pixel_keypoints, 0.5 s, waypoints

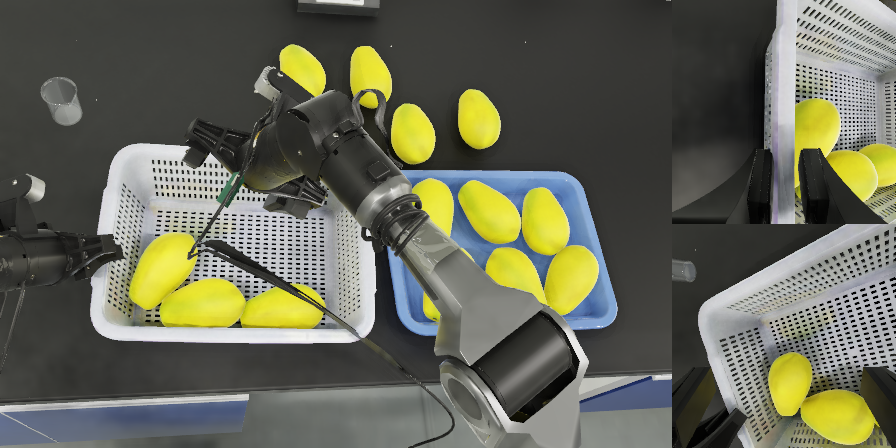R -118 -50 751, -48 14 87, 81 45 37, 84. L -285 38 776, 39 -3 92, 90 -20 -39, 15. Camera 859, 16 -42 -89

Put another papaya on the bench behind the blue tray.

R381439484303455479386513481 L183562505271549508260554501
